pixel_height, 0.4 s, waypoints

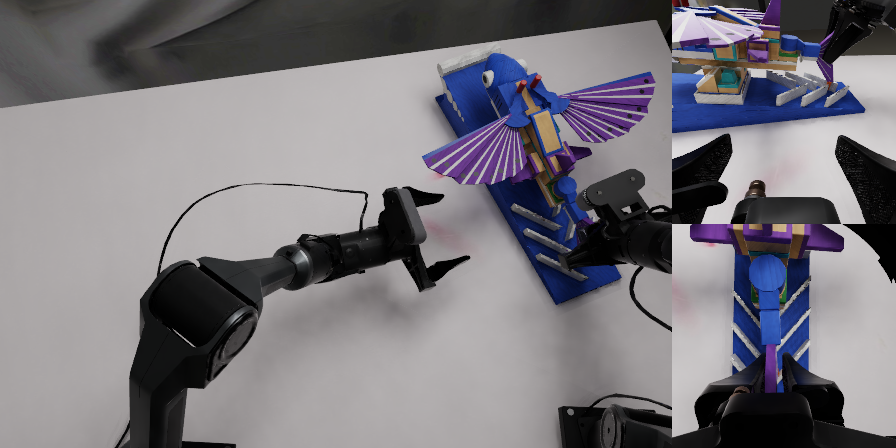R 297 743 310, -16 86 49, 93 -3 36, 13. L 96 763 333, 88 34 32, 30 11 -95, 99. Camera 843, -9 91 41, 99 10 0

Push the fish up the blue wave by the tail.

R594224096497485499499 L447229080500500500501
